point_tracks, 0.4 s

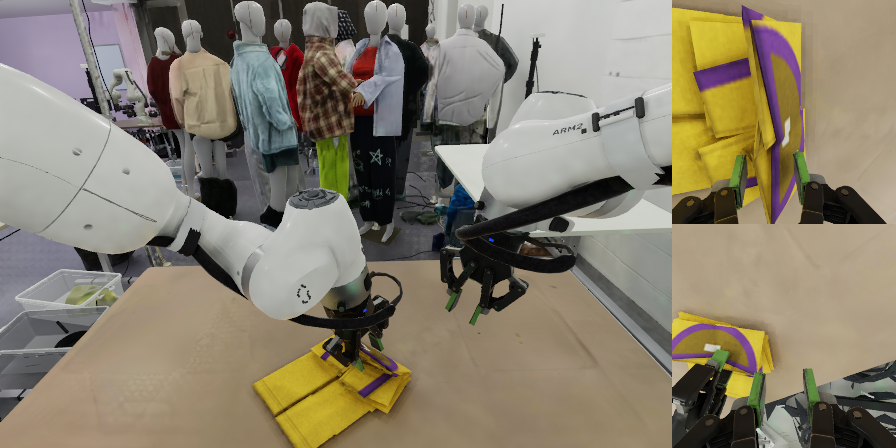R 212 142 619, -21 88 43, 77 42 -48, 31. L 57 238 681, 25 80 55, 72 -53 44, 41. Camera 567, -6 -90 -42
0: (492.5, 247.9, 0.567)
1: (450.1, 301.9, 0.631)
2: (479.0, 318.2, 0.606)
10: (352.2, 310.4, 0.616)
11: (378.7, 343.4, 0.695)
12: (355.7, 366.3, 0.668)

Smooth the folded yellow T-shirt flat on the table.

0: (492.5, 247.8, 0.567)
1: (450.2, 301.9, 0.631)
2: (478.7, 318.0, 0.606)
10: (354.7, 309.3, 0.618)
11: (373.4, 349.6, 0.688)
12: (365.8, 357.3, 0.680)
